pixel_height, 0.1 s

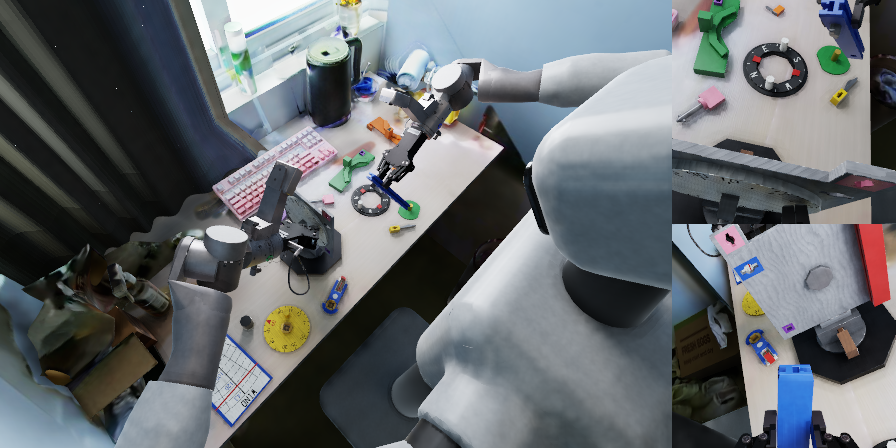R 112 624 496, -58 50 -64, -49 41 77, 23. L -43 629 366, 50 66 56, 83 -18 -53, 0. Camera 798, 0 85 52, 100 0 0

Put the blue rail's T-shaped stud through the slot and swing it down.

R372189178474511495477 L315230169
